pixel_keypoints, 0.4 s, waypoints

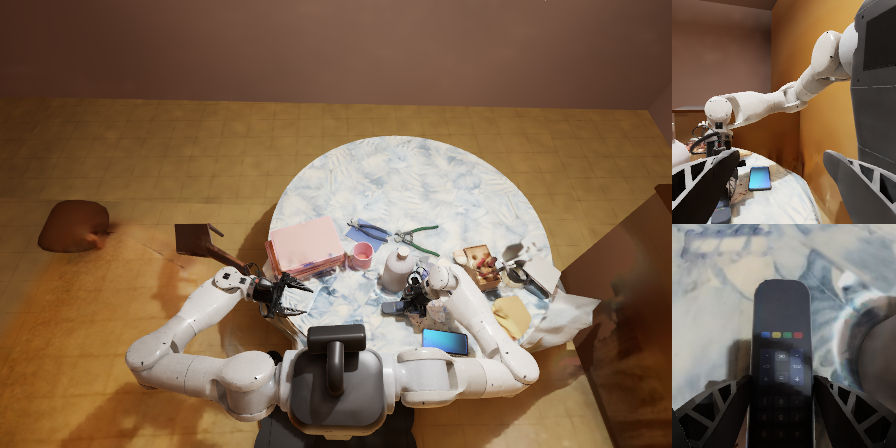R 258 304 1358, -42 53 74, -10 -84 54, 44. L -92 235 1114, 95 19 -23, -29 81 -51, 64. Camera 1337, -1 -54 -84

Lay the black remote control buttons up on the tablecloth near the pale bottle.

R588605504571633506567613501 L434601500466636498476595502
